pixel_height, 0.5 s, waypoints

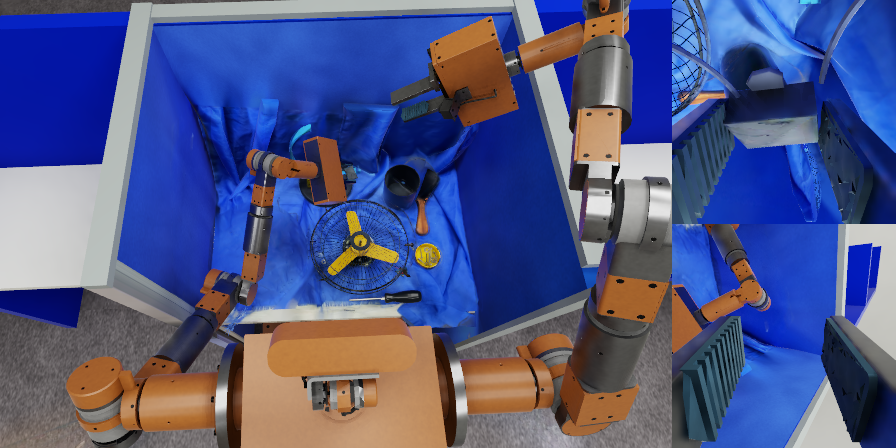R 115 567 438, -86 52 -4, -52 -85 6, 37. L 37 1007 553, 52 77 37, -18 -33 93, 39. Camera 1238, 0 93 37, 100 0 0

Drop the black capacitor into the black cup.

R405105671500500500501 L403187180476489487495
